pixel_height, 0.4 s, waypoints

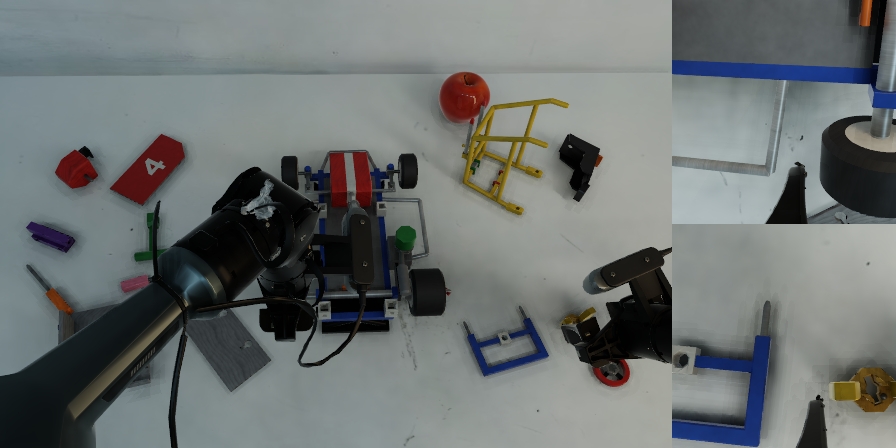R 322 646 260, -20 87 46, 92 0 40, 63. L -53 584 277, -1 98 18, 4 18 -98, 69. Camera 684, 0 85 53, 100 0 0

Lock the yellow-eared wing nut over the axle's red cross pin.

R580320019501498500499 L291289100500500500501
